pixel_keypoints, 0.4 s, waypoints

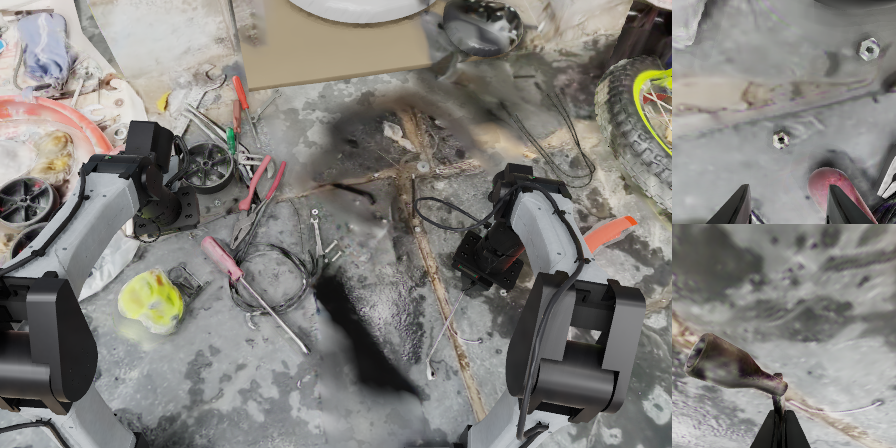R 228 105 837, -19 57 80, 83 52 -18, 3. L -274 -1 860, 1 25 97, 98 -20 4, 35. Camera 859, 0 -40 -91

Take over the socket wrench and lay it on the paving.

R659549537626602527634610528 L322470500363493500330504500
